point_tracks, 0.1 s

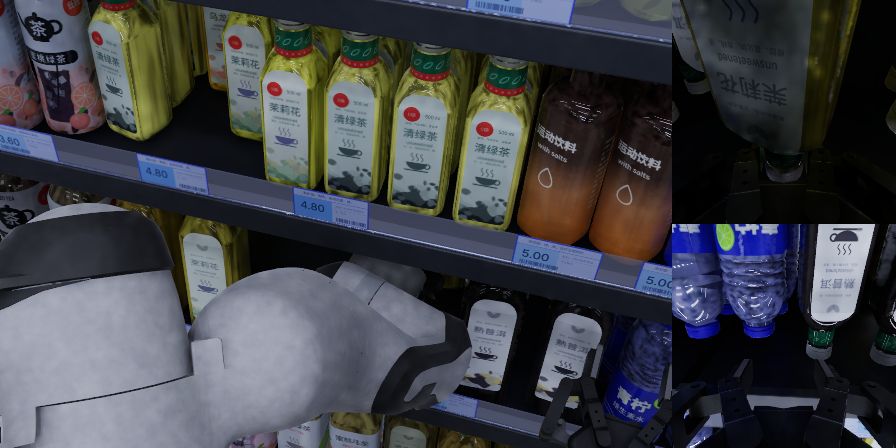R 281 140 795, 35 -80 48, -93 -25 26, 56. L 146 -85 1014, 51 -82 28, -83 -38 40, 33. Camera 809, 0 -72 -70
0: (607.3, 491.7, 0.738)
1: (673.2, 382.9, 0.785)
2: (591.4, 359.3, 0.805)
10: (408.4, 235.2, 0.981)
11: (437.1, 146.6, 1.024)
12: (475.7, 161.7, 1.003)

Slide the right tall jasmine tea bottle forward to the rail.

0: (607.2, 491.6, 0.737)
1: (673.3, 382.8, 0.785)
2: (591.0, 359.1, 0.805)
10: (409.1, 234.8, 0.976)
11: (449.6, 150.0, 1.012)
12: (464.7, 155.9, 1.004)
